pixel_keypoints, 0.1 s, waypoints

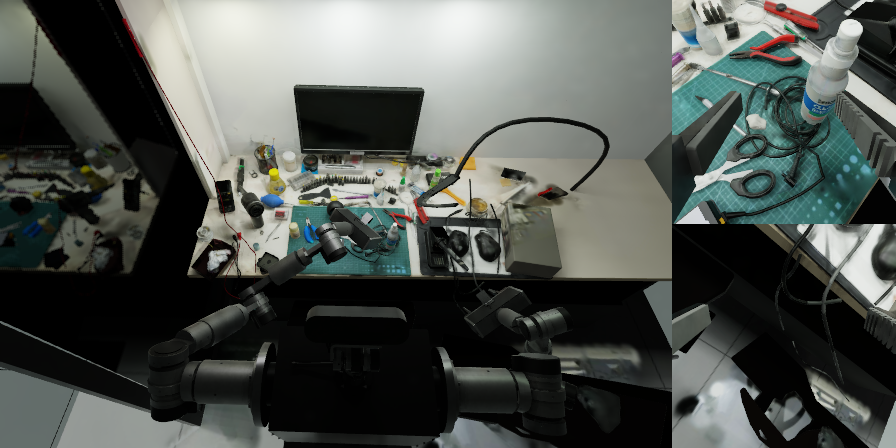R 445 240 1128, 2 0 100, 81 -58 -2, 92. L 135 11 1259, 55 -2 84, 68 60 -43, 57. Camera 1200, -1 -57 -82

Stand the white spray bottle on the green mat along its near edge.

R657628500627630500656599500 L522505490546513493533496489
